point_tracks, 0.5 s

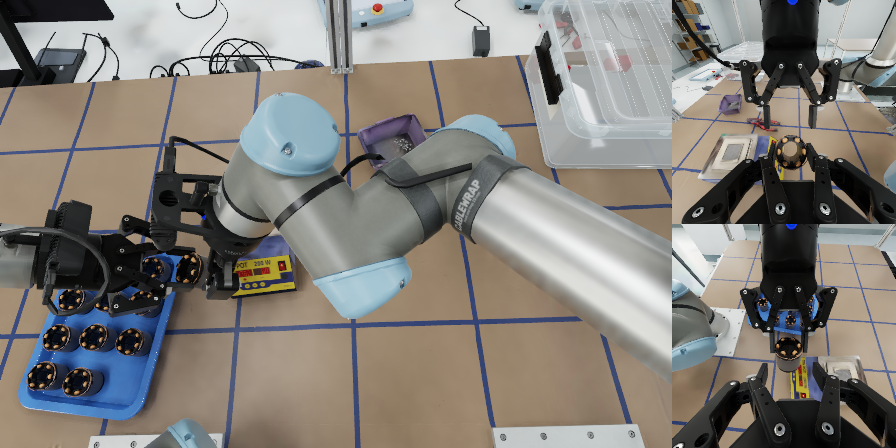R -182 55 551, -48 42 77, -12 -90 42, 71. L -221 67 564, 82 15 56, 12 90 -42, 51. Camera 793, -6 -41 -91
0: (233.0, 227.6, 0.459)
1: (210.1, 292.7, 0.532)
2: (211.2, 233.3, 0.570)
10: (92.1, 261.8, 0.497)
11: (186.0, 292.7, 0.550)
12: (188.0, 247.3, 0.579)

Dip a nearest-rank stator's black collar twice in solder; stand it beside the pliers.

0: (225.0, 240.4, 0.487)
1: (204.4, 300.9, 0.561)
2: (205.9, 243.1, 0.599)
10: (92.2, 262.0, 0.497)
11: (186.7, 279.5, 0.558)
12: (187.6, 259.7, 0.571)
